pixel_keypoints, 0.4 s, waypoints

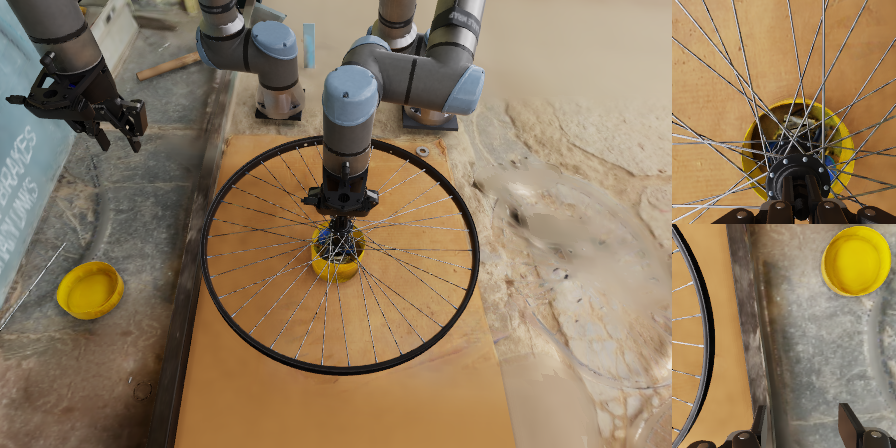R -385 -141 738, -3 58 81, -100 -6 1, 53. L 11 -6 819, -3 58 81, -100 -6 1, 12. Camera 831, 3 -58 -81

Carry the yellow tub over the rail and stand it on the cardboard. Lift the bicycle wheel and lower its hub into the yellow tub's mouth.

R256298500304384500267381500 L508435500491494500521497500
